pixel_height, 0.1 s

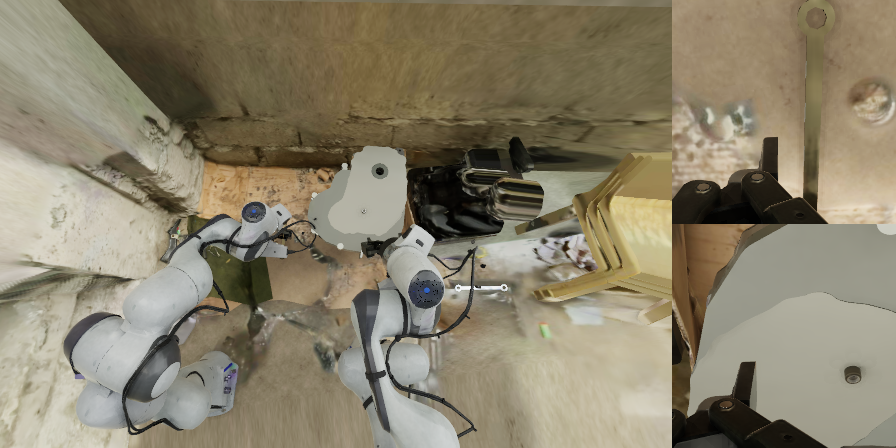R 143 847 191, -6 87 48, -99 1 -14, 88. L -233 1132 258, 1 100 1, -100 1 6, 64. Camera 1236, 0 96 27, 100 0 0

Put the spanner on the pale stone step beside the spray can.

R384238389 L281234061499500501499
